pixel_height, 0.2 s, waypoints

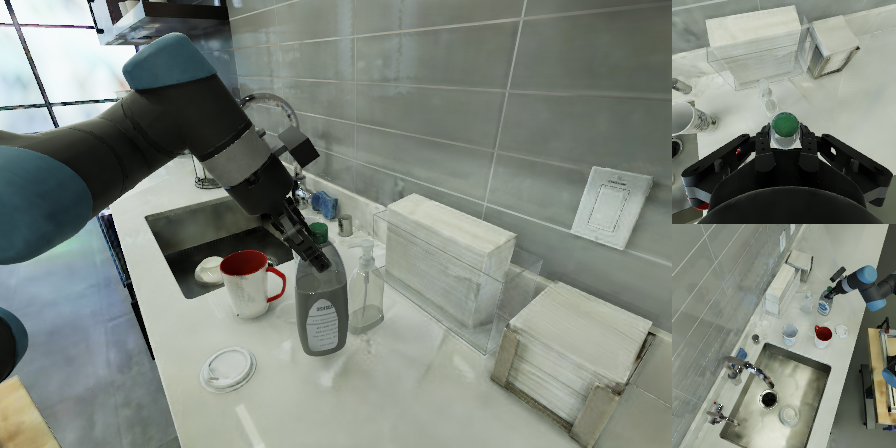R -36 249 405, 47 87 15, 31 -1 -95, 39. Camera 461, -1 45 89, 100 2 0

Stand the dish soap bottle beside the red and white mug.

R285255195500499500461
